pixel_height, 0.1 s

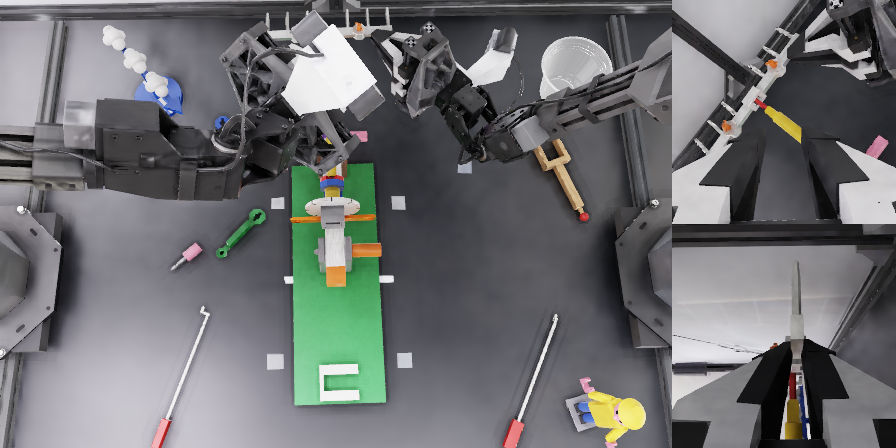R 46 692 460, -66 2 75, 2 100 -1, 5. L -25 567 335, 37 55 75, 63 44 -64, 20. Camera 800, -1 96 29, 100 1 0

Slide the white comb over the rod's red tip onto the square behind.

R378045113501500500495 L319076232500500500501
